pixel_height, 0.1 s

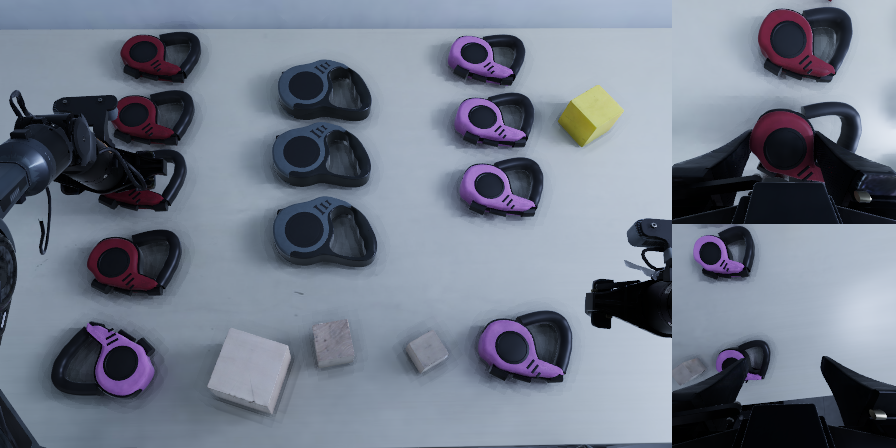R 377 721 207, 1 97 25, 100 1 -9, 98. L -298 798 417, 1 96 28, 100 -3 7, 75. Camera 851, 2 92 40, 100 -2 0

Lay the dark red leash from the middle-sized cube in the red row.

R633307130500500500501 L123182033503499500459
